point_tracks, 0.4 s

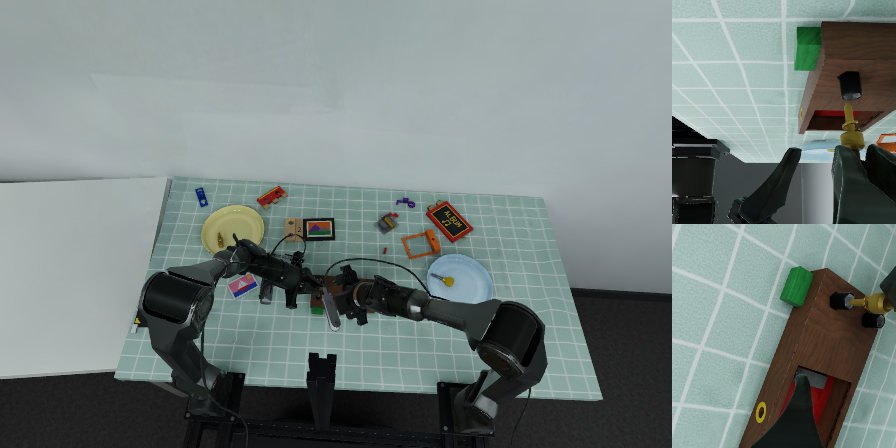R 15 177 987, -37 13 92, -28 -96 2, 58. L -51 164 993, 70 42 57, 8 -85 52, 12. Camera 1025, 3 -53 -85
0: (362.4, 296.0, 0.877)
1: (346.3, 309.0, 0.986)
2: (337.5, 279.1, 0.988)
10: (278.7, 272.0, 0.924)
11: (316.5, 282.9, 1.001)
12: (315.1, 294.7, 0.984)

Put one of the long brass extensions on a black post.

0: (362.4, 296.0, 0.877)
1: (346.3, 309.1, 0.986)
2: (337.5, 278.9, 0.988)
10: (277.6, 271.7, 0.927)
11: (315.5, 284.5, 1.000)
12: (314.6, 291.8, 0.989)
